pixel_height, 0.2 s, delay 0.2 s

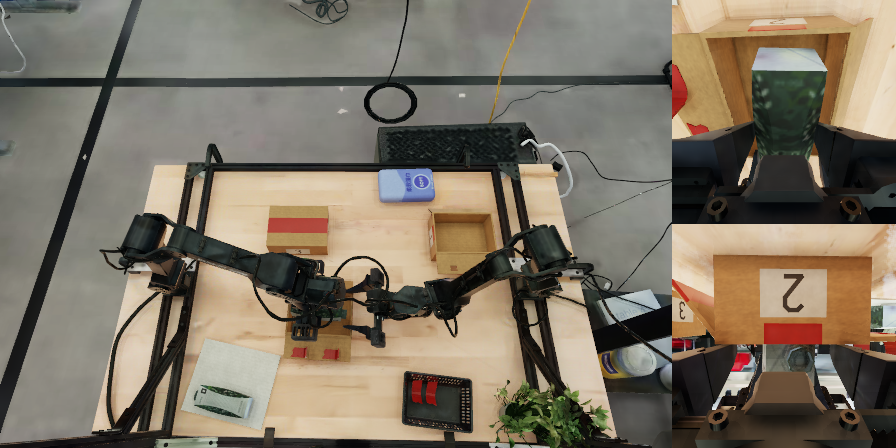R 12 985 218, -93 37 3, -3 0 -100, 79. L -63 962 218, 24 97 -2, 9 0 100, 52. Camera 1059, -2 91 41, 100 2 0

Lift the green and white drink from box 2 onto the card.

R349309073500500500501 L316301157500499499459
